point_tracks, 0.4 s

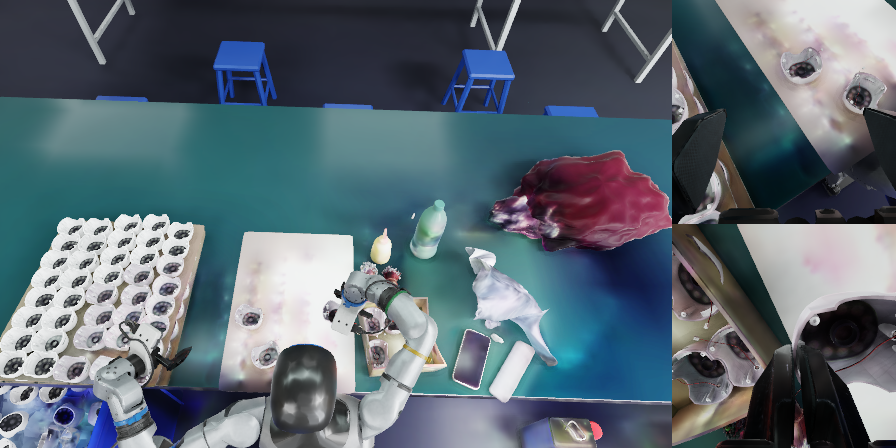R 40 254 1099, -7 64 77, -91 -35 21, 4. L -382 276 954, 42 -24 87, 85 43 -30, 82. Camera 1180, 2 -57 -82
0: (355.1, 295.0, 1.007)
1: (354.5, 318.7, 1.097)
2: (346.5, 315.2, 1.102)
10: (130.7, 368.2, 0.849)
11: (190.8, 351.6, 0.939)
12: (159.2, 329.6, 0.969)

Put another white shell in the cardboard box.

0: (413.1, 293.4, 1.017)
1: (402.9, 316.0, 1.108)
2: (400.4, 309.3, 1.119)
